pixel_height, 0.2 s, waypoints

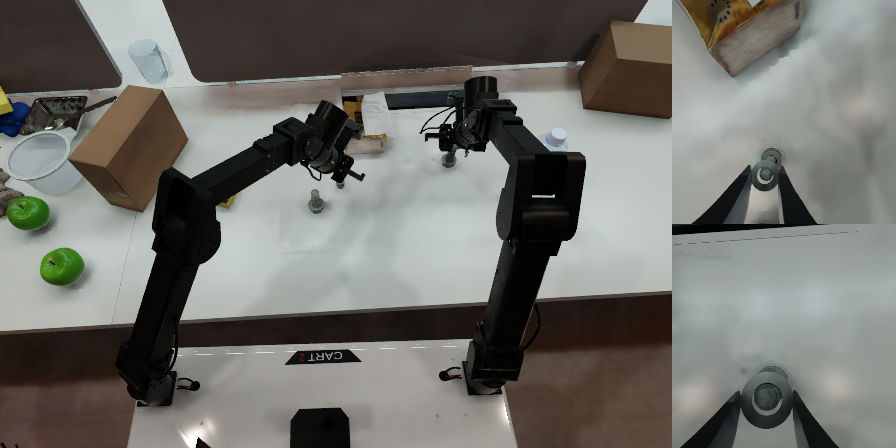R 267 750 649, 1 87 50, 100 0 -2, 36. L -8 760 585, 28 87 40, 82 0 -58, 19. Camera 832, -2 87 50, 100 2 0

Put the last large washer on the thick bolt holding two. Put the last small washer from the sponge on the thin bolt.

R455146072499499500464 L339170068500500500481
